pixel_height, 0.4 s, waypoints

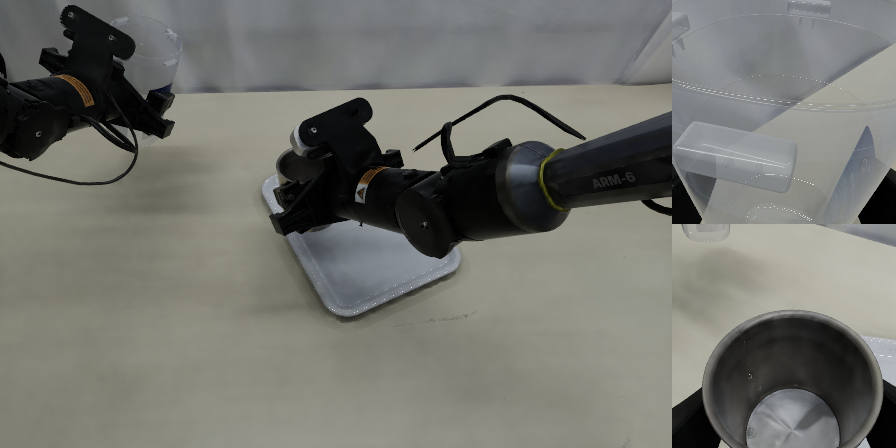R -27 381 392, -54 52 66, 78 0 63, 69. L -257 345 537, 17 41 90, 85 40 -34, 74. Camera 488, 1 76 65, 100 -1 0

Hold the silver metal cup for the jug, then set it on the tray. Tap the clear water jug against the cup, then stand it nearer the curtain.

R347173094503515503459 L139066150500483477459
